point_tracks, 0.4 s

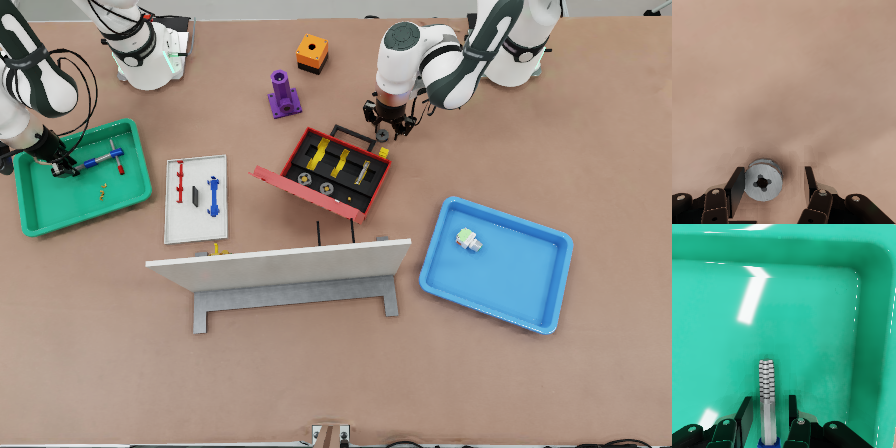R -713 -153 1149, 1 32 95, -42 -86 30, 34. L 140 -251 1167, 4 34 94, 90 40 -18, 54. Camera 1043, -1 -33 -94
0: (43.3, 145.3, 1.036)
1: (75.2, 175.6, 1.141)
2: (70.6, 159.3, 1.158)
10: (390.7, 106.4, 1.055)
11: (399.5, 137.5, 1.161)
12: (374.6, 127.9, 1.174)

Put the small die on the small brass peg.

0: (45.1, 146.4, 1.038)
1: (76.4, 176.9, 1.143)
2: (71.9, 160.6, 1.160)
10: (387.2, 109.0, 1.063)
11: (395.3, 139.3, 1.170)
12: (370.8, 129.4, 1.182)
